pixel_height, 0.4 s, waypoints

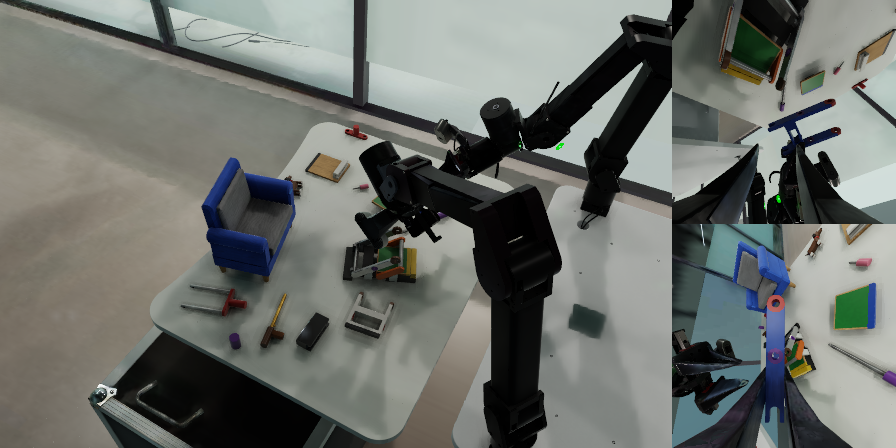R 192 868 882, -86 45 -25, 31 83 46, 18. L 149 847 794, 26 80 54, -52 -35 78, 41. Camera 1024, 0 75 66, 100 0 0

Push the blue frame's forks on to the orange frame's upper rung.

R432184156500500500482 L417197178481471477499
